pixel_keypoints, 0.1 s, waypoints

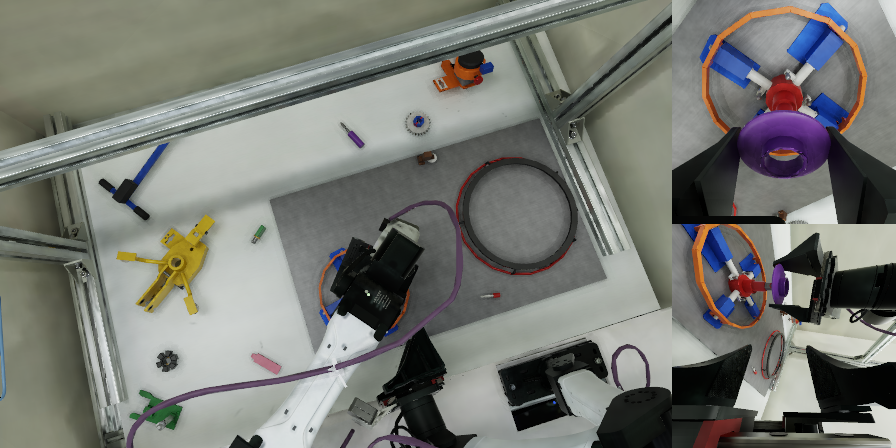R 133 205 794, -35 -82 45, 1 -48 -88, 86. L 56 120 839, 10 -6 99, -91 -40 7, 69. Camera 956, 0 -19 -98

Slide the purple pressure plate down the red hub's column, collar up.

R607780499572687502581663496 L527620509519589506543605509
